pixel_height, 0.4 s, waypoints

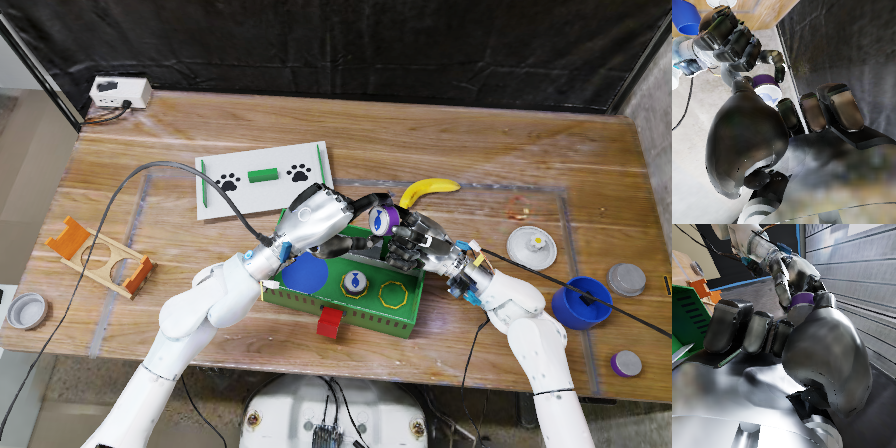R 83 723 372, -76 -63 -17, 54 -46 -70, 48, tips -32 -133 241, -30 -193 242, -7 -144 142, 13 -146 137, 32 -150 128. L 73 721 378, 82 50 28, 22 -72 65, 47, tips -37 141 234, -38 201 235, -12 153 144, 5 159 133, 24 162 123. Camera 1038, 0 89 46, 100 0 0

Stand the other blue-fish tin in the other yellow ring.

R386224314500500500524t496511501i497490500 L380221317500500500453t500499500i500500500
